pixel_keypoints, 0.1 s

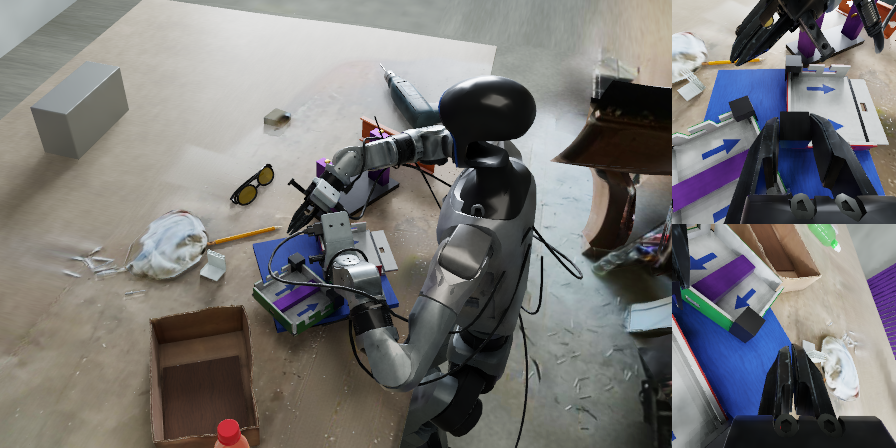R -84 12 1367, -63 77 -7, -76 -64 -14, 0. L -9 57 1318, -19 -16 97, 98 -15 16, 24. Camera 1047, 0 -75 -66

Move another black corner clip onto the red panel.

R496435498459511497451501497 L509568504503546503492548506
